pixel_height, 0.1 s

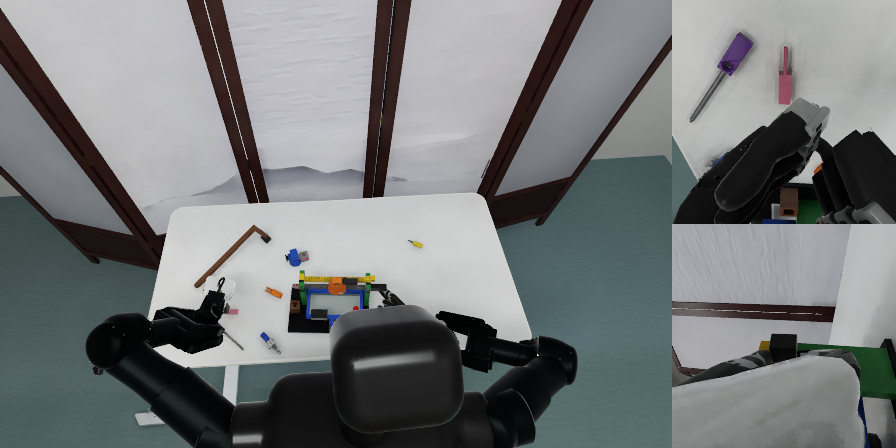R 123 1072 515, -47 -15 87, -7 99 14, 22, tips -18 141 185, -14 179 189, -25 143 149, -46 148 144, -68 151 138. L -327 1112 487, 18 98 -3, -1 3 100, 24, tips 44 119 189, 45 183 194, 49 130 148, 69 134 140, 89 138 129. Camera 1182, -1 82 57, 100 1 0

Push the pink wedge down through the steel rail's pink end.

R380288110500500500478t500499500i500500500 L230306057499500502506t500500500i500499500m500500500
